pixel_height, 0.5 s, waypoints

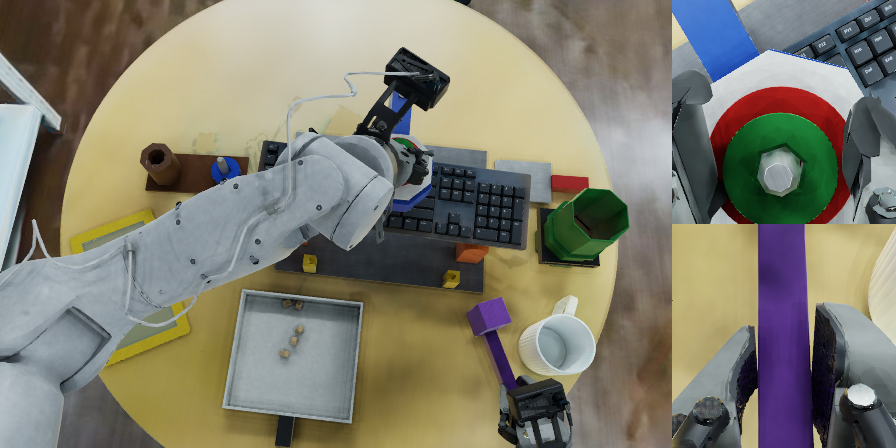R 269 861 22, -20 58 79, 97 -2 26, 22. L 94 652 328, 41 72 56, 80 1 -60, 48. Camera 918, 0 95 31, 100 0 0

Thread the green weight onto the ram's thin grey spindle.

R466381052500498502478 L406145265500500500522
